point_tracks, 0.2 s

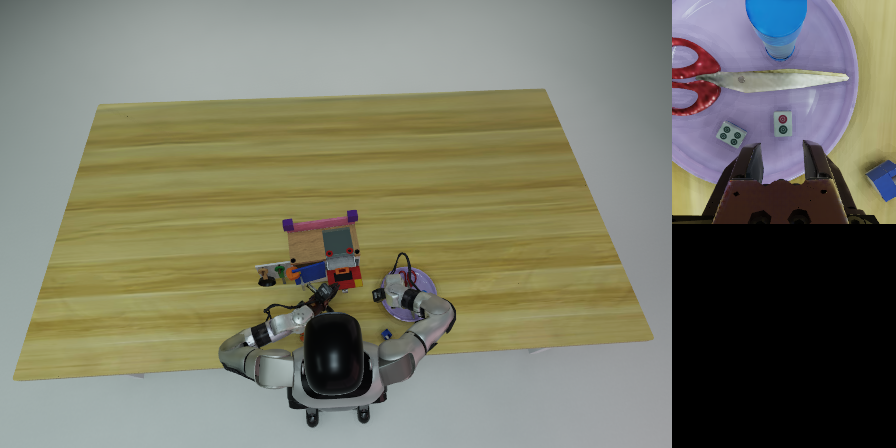R 205 254 1260, 19 45 87, 6 88 -47, 28. L 3 192 1159, 62 -46 64, -74 -61 29, 0. Camera 1299, -1 -46 -89
0: (395.5, 289.6, 1.155)
1: (396.5, 293.4, 1.271)
2: (398.5, 307.4, 1.249)
10: (310.9, 310.3, 1.083)
11: (334.5, 284.5, 1.162)
12: (339.4, 288.7, 1.156)

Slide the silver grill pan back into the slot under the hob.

0: (395.5, 289.0, 1.156)
1: (396.3, 292.7, 1.272)
2: (398.3, 307.1, 1.249)
10: (315.1, 302.1, 1.084)
11: (340.5, 280.6, 1.165)
12: (344.9, 285.2, 1.158)
